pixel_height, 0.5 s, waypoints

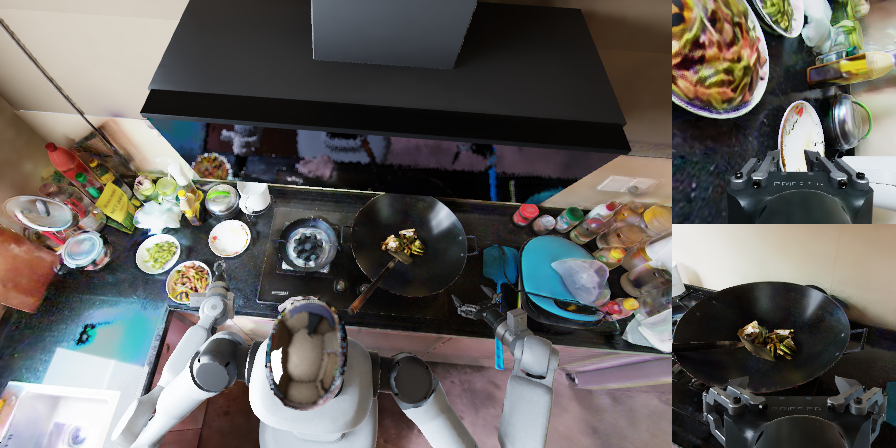R 442 1108 354, -26 58 77, 95 1 32, 102. L -425 1315 529, -21 55 81, 5 -82 57, 30. Camera 1394, 2 88 47, 100 -2 0

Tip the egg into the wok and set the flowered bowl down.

L219260137501501500519
